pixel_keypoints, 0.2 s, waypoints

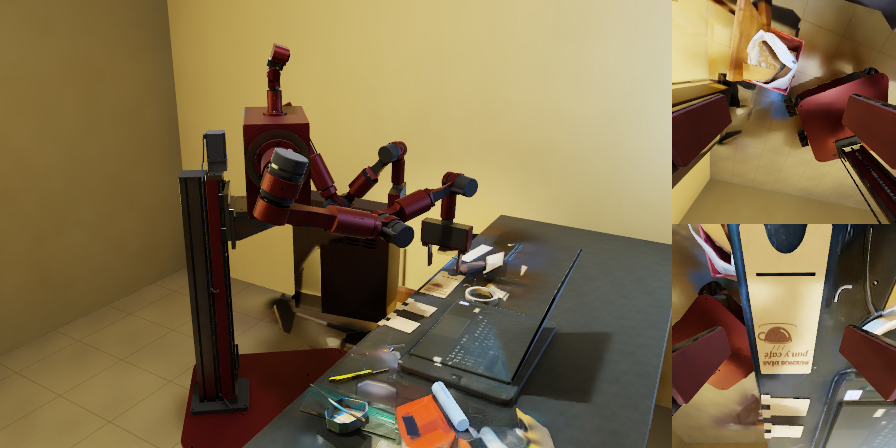R 356 135 1952, -1 94 34, 85 18 -49, 92. L 222 5 2192, 0 94 35, -25 34 -91, 92. Base. Camera 867, 0 -94 -34

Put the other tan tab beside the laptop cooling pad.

R610508499591554500623564500 L561456500557510500562495500 B500500500
